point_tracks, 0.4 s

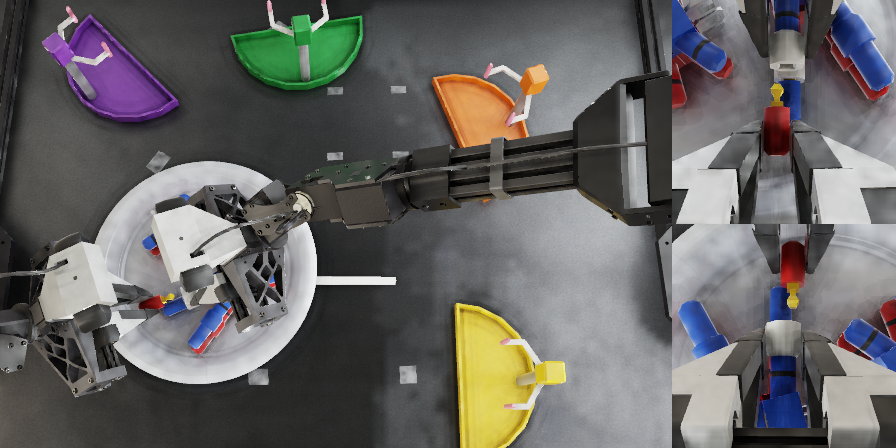R -156 72 772, -64 46 62, -40 -88 24, 19. L -208 89 770, 58 -3 82, 40 88 -25, 13. Camera 802, 0 -28 -96
0: (255.9, 241.5, 0.698)
1: (200.2, 305.6, 0.767)
2: (188.0, 273.8, 0.777)
10: (46.2, 321.2, 0.672)
11: (151.2, 319.2, 0.766)
12: (141.2, 291.6, 0.774)

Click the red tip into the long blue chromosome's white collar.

0: (262.3, 244.1, 0.710)
1: (207.4, 300.2, 0.784)
2: (201.0, 284.1, 0.789)
10: (47.9, 323.2, 0.671)
11: (151.8, 316.3, 0.765)
12: (145.9, 299.6, 0.770)
